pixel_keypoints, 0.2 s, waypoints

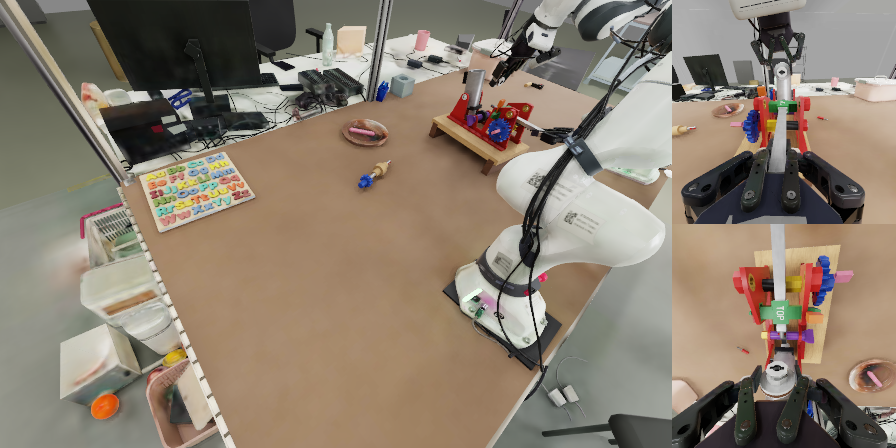R 611 -538 1046, -13 39 91, -84 44 -31, 55. L 726 -331 999, -52 -43 74, 85 -37 39, 23. Camera 669, 7 -65 -76

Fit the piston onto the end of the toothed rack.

R682246510662290503656293515 L738373500701362496698364504
